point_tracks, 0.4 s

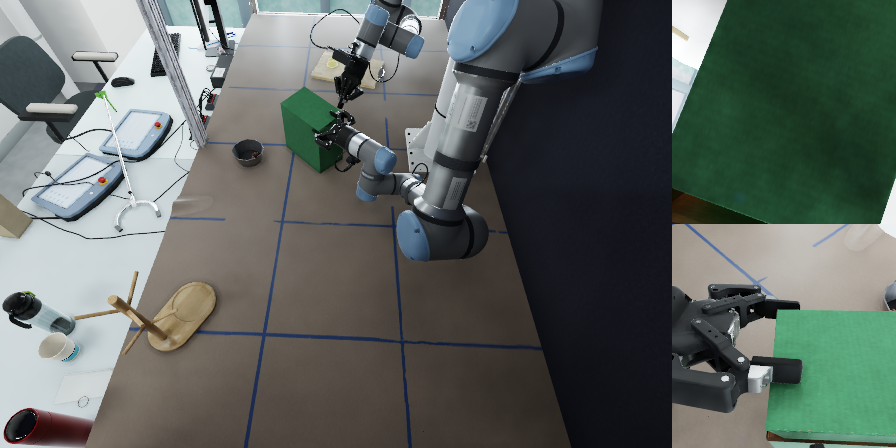R 17 -433 1252, -38 79 48, -70 -58 41, 0. L -52 -362 1216, -67 -56 49, -68 73 -9, 88. Camera 1008, 1 -57 -82
0: (353.9, 72.1, 1.195)
1: (342.6, 106.4, 1.248)
2: (338.7, 104.0, 1.256)
10: (344.6, 136.3, 1.157)
11: (311.1, 132.4, 1.211)
12: (331.8, 111.0, 1.221)

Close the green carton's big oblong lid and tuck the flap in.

0: (362.6, 61.0, 1.191)
1: (350.8, 95.9, 1.244)
2: (346.9, 93.5, 1.252)
10: (345.1, 137.2, 1.163)
11: (311.0, 132.4, 1.211)
12: (332.5, 113.4, 1.232)
